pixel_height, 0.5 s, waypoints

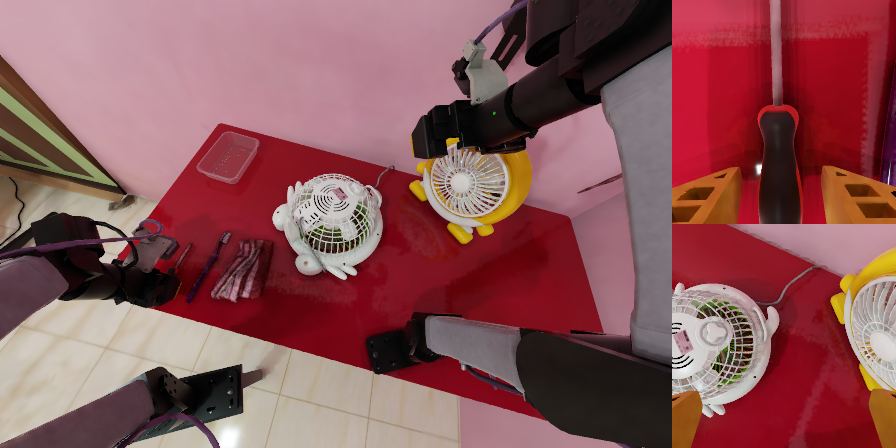R 212 259 305, -11 88 47, 98 1 21, 93. L -324 548 138, 7 97 24, 97 -1 -26, 41. Camera 568, 9 87 49, 99 -10 0

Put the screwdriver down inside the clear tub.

R448146308 L162283018501500501501
